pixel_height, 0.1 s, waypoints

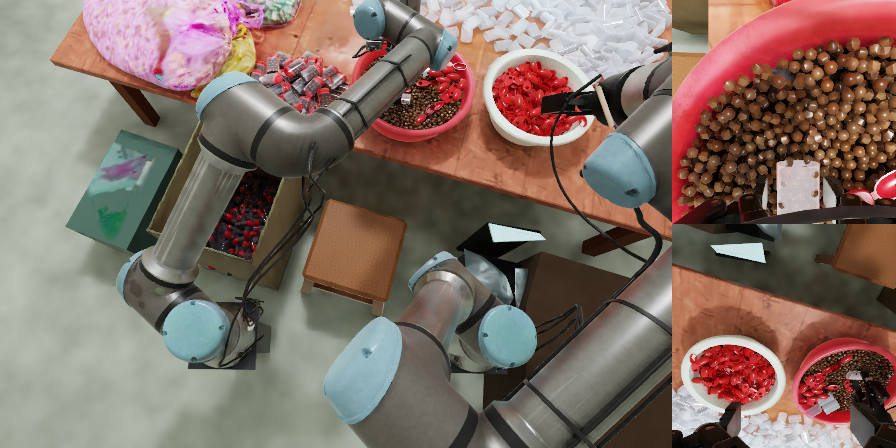R 414 573 398, 1 88 48, -100 0 1, 88. L 184 914 681, 9 95 -30, 22 27 94, 50. Camera 999, 1 95 31, 100 -1 0

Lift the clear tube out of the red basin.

L398097075499500500501
